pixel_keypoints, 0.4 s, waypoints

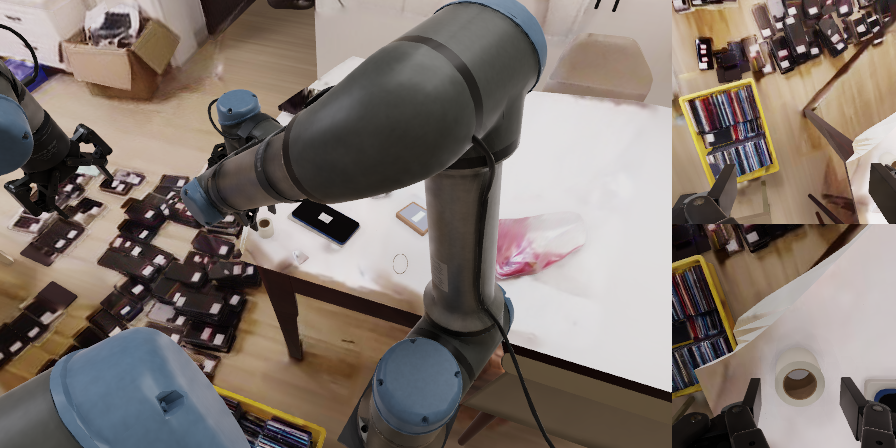R -167 -13 987, 1 62 78, 59 -64 50, 56. L -412 -46 713, 3 50 87, 56 -73 40, 87. Camera 818, -1 -62 -78

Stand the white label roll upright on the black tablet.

R422451525419517524439489520 L209389500279424501227495499
